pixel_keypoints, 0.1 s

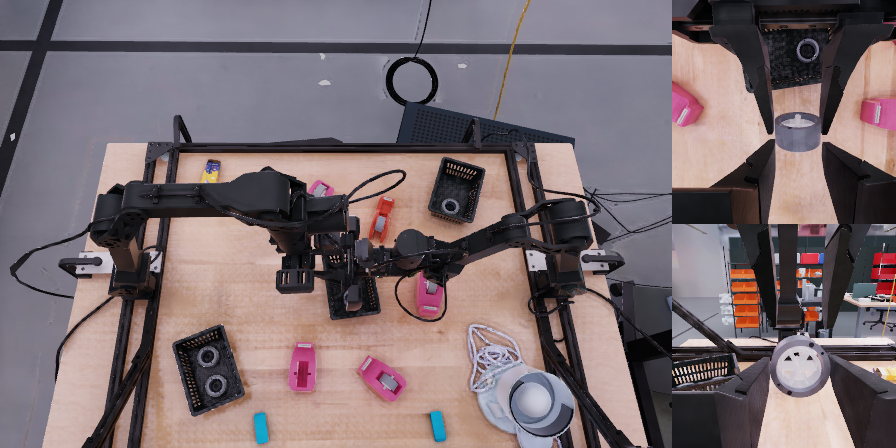R -42 75 928, -100 0 -3, -1 -92 40, 34. L -59 59 893, 15 39 91, 0 92 -40, 28. Camera 1060, 3 -40 -92

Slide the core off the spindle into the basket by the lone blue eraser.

R540557500479565507479550493 L445512503465568500465527503
